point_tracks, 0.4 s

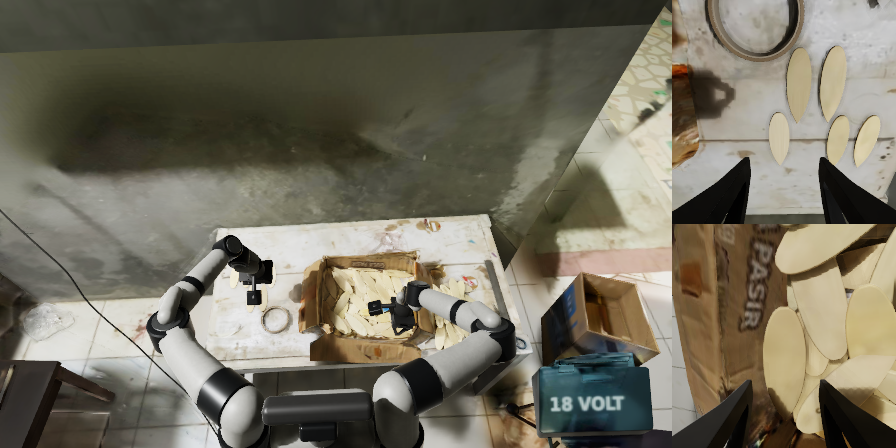R 197 335 1307, -11 77 63, -1 -64 77, 42. L -244 186 1309, 1 49 87, -100 5 -1, 43. Camera 1332, -2 -57 -82
0: (405.1, 303.5, 1.231)
1: (398.1, 335.4, 1.283)
2: (395.7, 319.4, 1.331)
10: (253.9, 266.4, 1.205)
11: (251.2, 281.8, 1.309)
12: (270.7, 280.7, 1.310)

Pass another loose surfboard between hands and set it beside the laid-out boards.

0: (403.5, 305.8, 1.238)
1: (397.0, 337.6, 1.290)
2: (394.5, 321.4, 1.339)
10: (253.8, 266.4, 1.205)
11: (251.1, 281.8, 1.309)
12: (270.7, 280.7, 1.310)
